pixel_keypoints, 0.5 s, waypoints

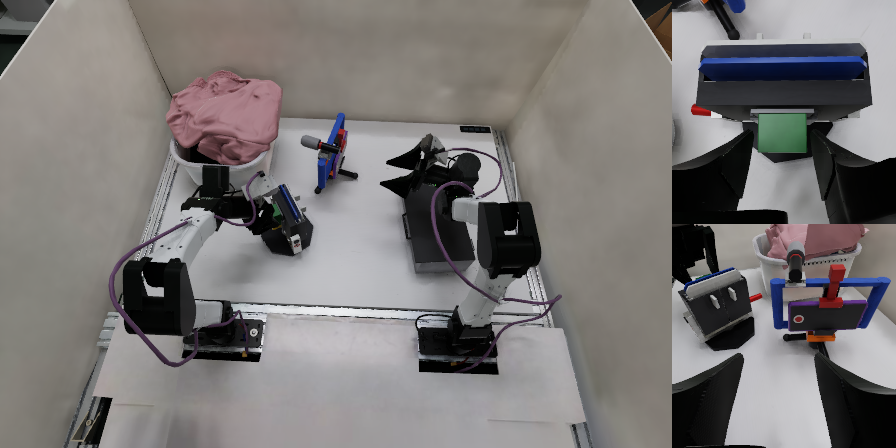R 141 -141 975, -96 -28 7, 28 -83 49, 70. L -176 -26 988, 72 -6 69, 47 78 -42, 58. Camera 988, 2 -48 -87

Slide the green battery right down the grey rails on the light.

R595440500548443498555403502 L396489499440496507434478492
